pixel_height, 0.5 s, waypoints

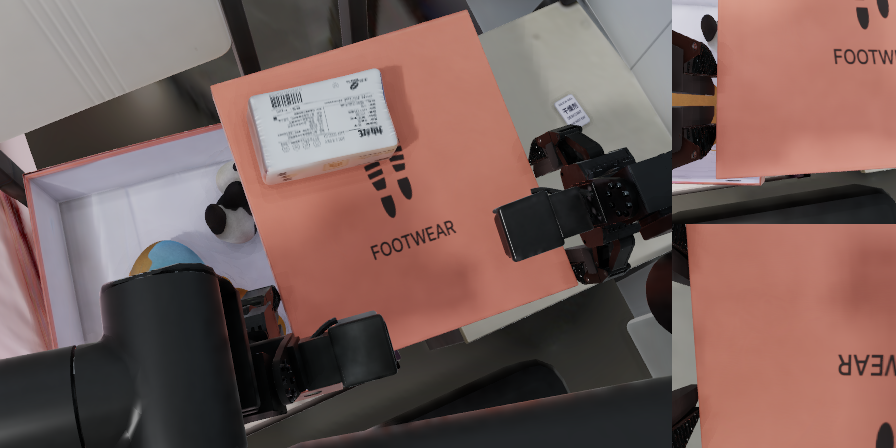R 233 866 218, -15 98 13, -31 -17 93, 82. L -63 831 93, 8 94 33, 26 30 -92, 10. Camera 992, 0 97 23, 100 0 0

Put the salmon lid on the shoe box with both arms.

R437274135496504504500 L179361171498510498499
